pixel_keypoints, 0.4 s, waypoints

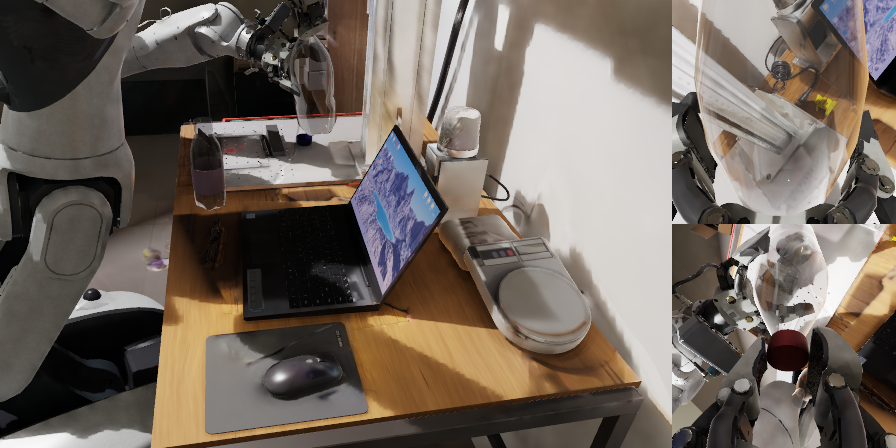R -53 -380 1063, 3 38 93, 51 79 -34, 32. L -46 -320 1186, 87 45 -20, -49 81 -32, 103. Camera 624, 3 -84 -54

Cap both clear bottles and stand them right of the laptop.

R465135493465191492476215494 L431244502469298506489256497
